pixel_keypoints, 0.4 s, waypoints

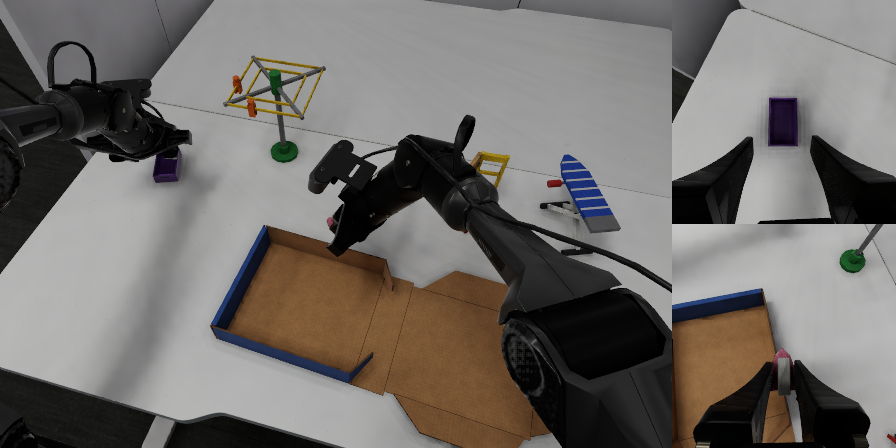R 10 -2 720, -42 30 86, 52 -70 50, 24. L -326 -128 854, -5 14 99, 99 -8 6, 62. Camera 689, 0 -59 -81

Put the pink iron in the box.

R483486549446543535454519529 L295361500
